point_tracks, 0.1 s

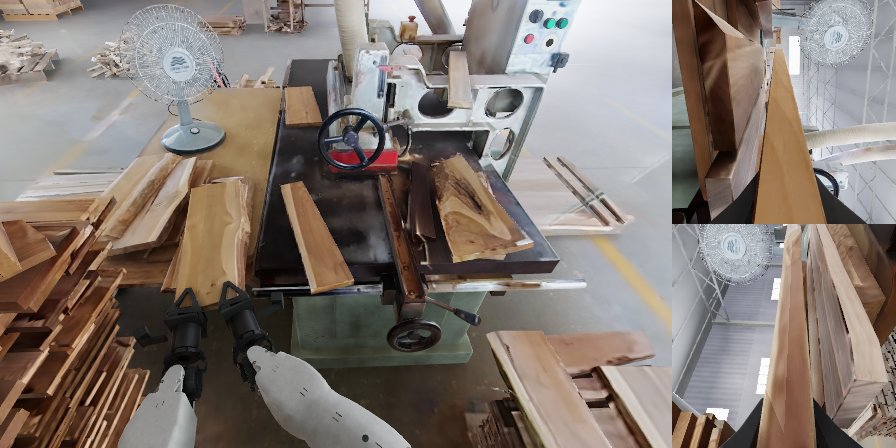R -257 156 801, -48 -63 61, -1 69 72, 24. L -345 169 787, -22 -69 69, 1 -71 -71, 23. Base. Head -16 42. Camera 725, 0 -74 -67
0: (245.3, 329.6, 0.728)
1: (227.6, 283.4, 0.785)
2: (231.6, 293.4, 0.816)
10: (186.0, 342.5, 0.705)
11: (187.6, 290.0, 0.772)
12: (193.0, 300.0, 0.802)
base: (0.000, 0.000, 0.000)
head: (-0.282, 0.740)

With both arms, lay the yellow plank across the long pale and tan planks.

0: (240.7, 333.2, 0.734)
1: (225.3, 289.8, 0.801)
2: (227.1, 294.4, 0.815)
10: (182.0, 345.4, 0.711)
11: (185.9, 296.0, 0.788)
12: (188.4, 300.7, 0.802)
head: (-0.282, 0.742)
